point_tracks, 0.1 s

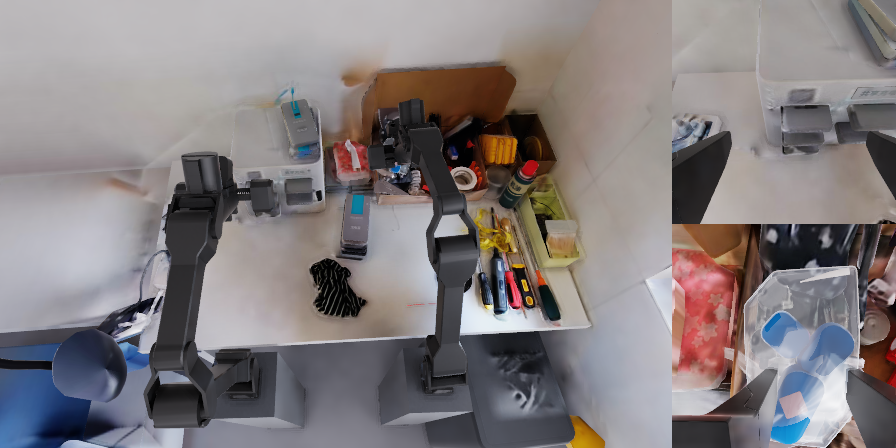R 171 -179 1036, -5 -4 100, 99 -12 4, 35. L -215 -77 811, 2 -35 94, 100 -3 -3, 85. Camera 940, -2 -50 -87
0: (409.3, 151.5, 0.916)
1: (388.8, 159.4, 1.035)
2: (408.6, 157.1, 1.037)
10: (218.0, 205.2, 0.699)
11: (259.7, 187.2, 0.810)
12: (210.8, 188.8, 0.812)

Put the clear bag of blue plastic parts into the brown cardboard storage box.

0: (409.3, 151.5, 0.916)
1: (395.2, 158.6, 1.035)
2: (402.4, 157.7, 1.036)
10: (218.0, 205.2, 0.699)
11: (259.9, 187.2, 0.809)
12: (210.6, 188.8, 0.812)
